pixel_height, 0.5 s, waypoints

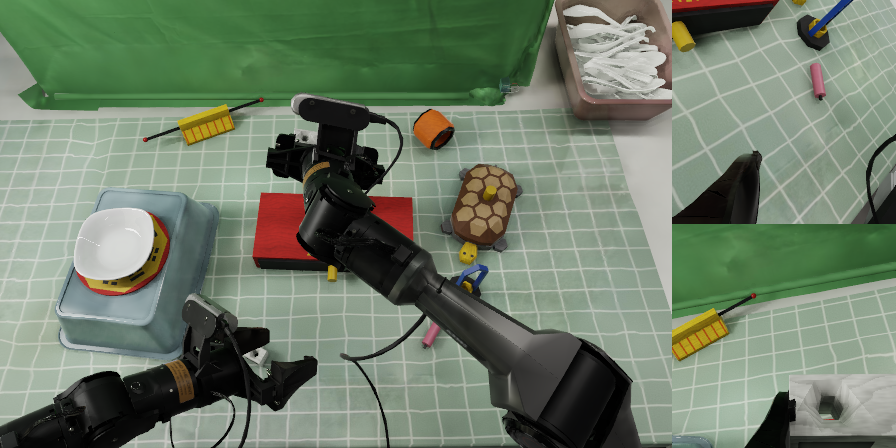R -26 556 396, -9 60 80, 98 21 -5, 82. L -80 654 147, 74 53 41, 67 -54 -51, 99. Camera 848, -1 89 45, 100 2 0

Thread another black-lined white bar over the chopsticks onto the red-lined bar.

R332138270513501474460 L267361124487499534501
